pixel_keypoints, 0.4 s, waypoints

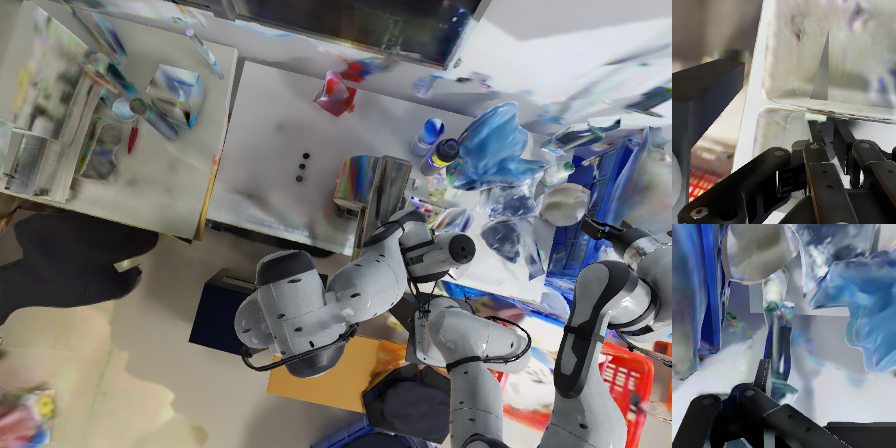R 637 -8 958, 8 -42 91, -98 -18 0, 88. L 272 85 1251, -5 8 100, 0 -100 8, 14. Camera 1326, 0 -8 -100

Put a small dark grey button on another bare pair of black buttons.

R794529500 L601540477588535478588546479
